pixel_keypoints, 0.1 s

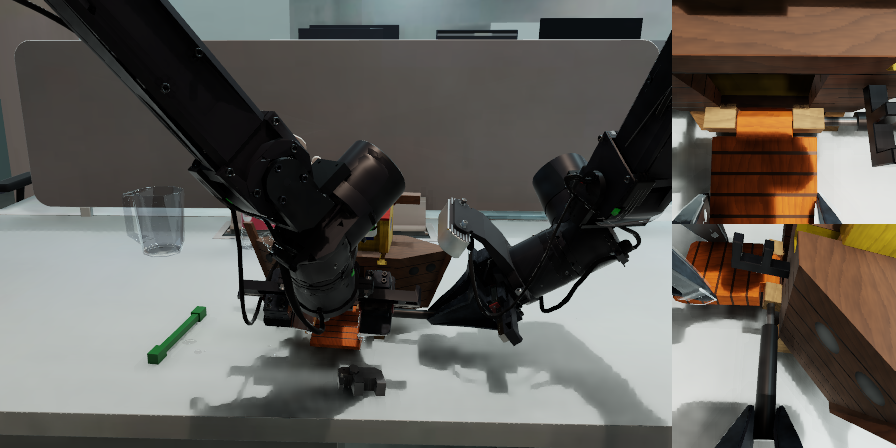R 115 98 659, -78 47 42, 16 -49 86, 10. L 1 107 632, 11 52 85, 98 5 -17, 51. Camera 306, 0 -96 -26

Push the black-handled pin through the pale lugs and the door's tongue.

R707564501606645503607624497 L485581506531661505470652504
